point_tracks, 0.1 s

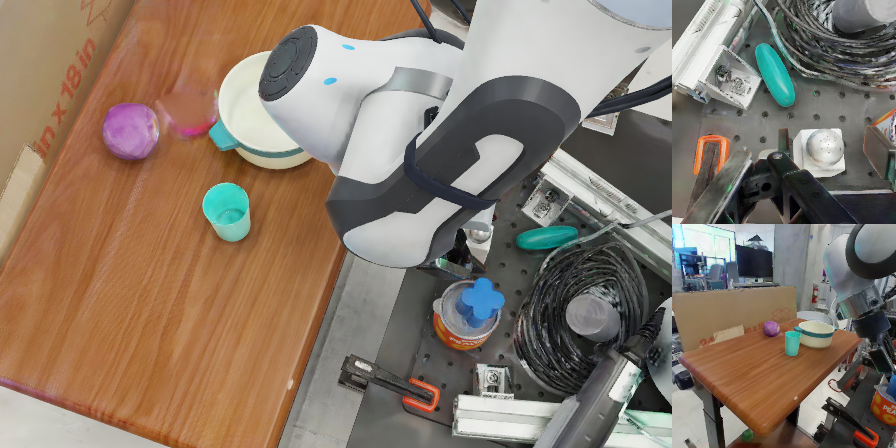R 156 18 899, 57 42 70, -24 91 -35, 58. Camera 870, 0 -34 -94
0: (425.7, 190.8, 0.815)
1: (487.5, 208.3, 0.913)
2: (474.3, 275.0, 0.885)

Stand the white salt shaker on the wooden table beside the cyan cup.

0: (422.8, 191.5, 0.825)
1: (480.4, 223.9, 0.917)
2: (474.1, 255.7, 0.905)
